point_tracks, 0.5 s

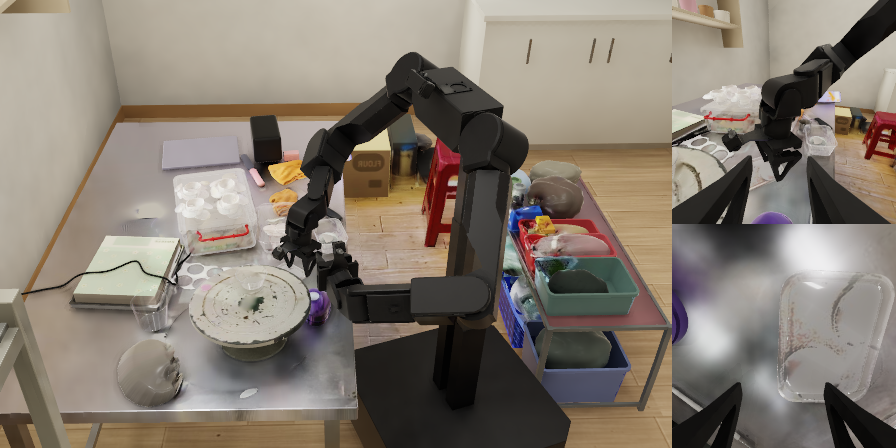R -104 125 1999, -8 86 49, -78 -37 51, 64. L -24 79 1775, -34 -55 76, 94 -19 28, 42. Camera 1278, 0 -83 -56
0: (301.6, 231.7, 1.939)
1: (310.3, 274.3, 1.977)
2: (288.1, 262.4, 2.020)
10: (343.0, 285.0, 1.684)
11: (338.1, 252.9, 1.784)
12: (314.6, 258.0, 1.767)

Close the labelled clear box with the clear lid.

0: (303.8, 237.6, 1.950)
1: (308.6, 279.2, 1.989)
2: (292.2, 269.4, 2.025)
10: (343.0, 284.9, 1.684)
11: (338.2, 252.8, 1.784)
12: (314.5, 257.9, 1.767)
